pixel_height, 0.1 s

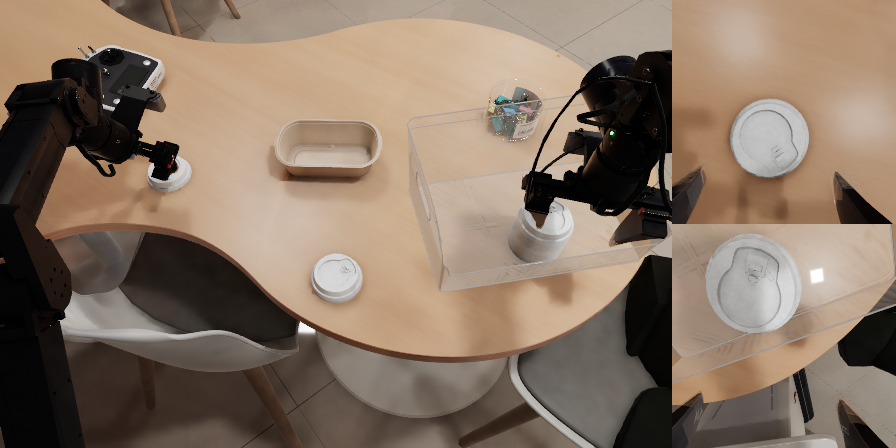R 287 553 357, 0 100 1, 96 0 -28, 87. L -346 634 571, 17 90 41, 93 -1 -38, 87. Camera 699, -4 83 56, 100 5 0

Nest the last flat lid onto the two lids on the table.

R578230145500500500501 L153162059500500500501
